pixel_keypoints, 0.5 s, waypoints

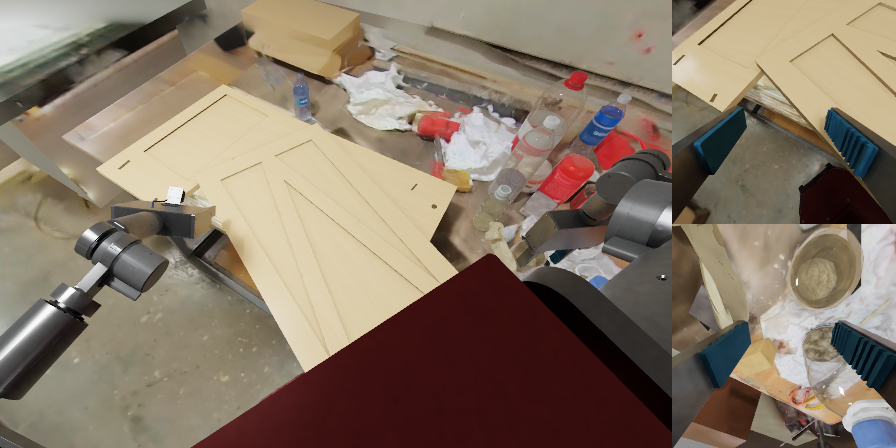R 470 82 740, -4 57 82, 99 -8 10, 73. L -321 -33 717, -1 -18 98, 99 11 4, 74. Base. Head -31 57. Camera 794, 1 -54 -84

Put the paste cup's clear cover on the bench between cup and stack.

R753502498698548502737540502 L331491500378482500339475500 B500500500
